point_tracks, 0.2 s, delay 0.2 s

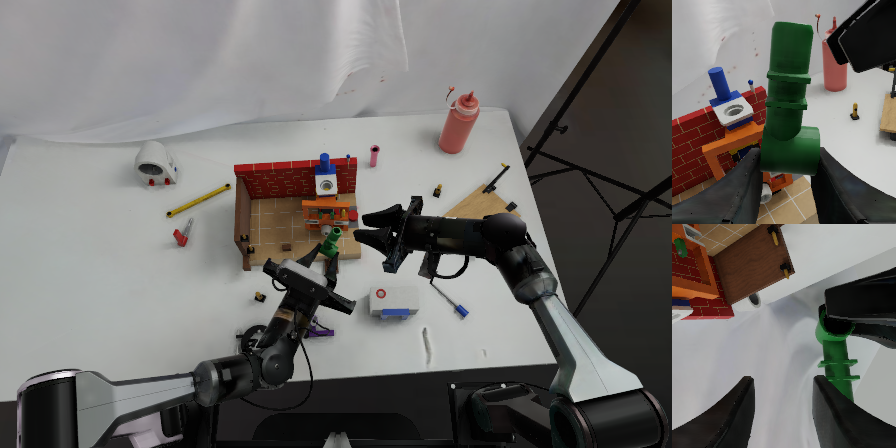R 52 8 706, -88 -7 47, -39 67 -63, 33. L -19 56 730, 37 -69 62, 90 44 -5, 27. Camera 940, -1 -42 -91
0: (435.3, 234.8, 0.650)
1: (371.1, 218.7, 0.723)
2: (360.5, 239.6, 0.689)
10: (296.0, 310.9, 0.656)
11: (337.1, 261.2, 0.729)
12: (313.5, 249.5, 0.731)

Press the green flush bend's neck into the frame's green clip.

0: (440.0, 244.0, 0.632)
1: (371.9, 223.8, 0.698)
2: (361.4, 244.6, 0.661)
10: (296.0, 310.9, 0.656)
11: (330.3, 257.8, 0.729)
12: (320.2, 252.8, 0.730)
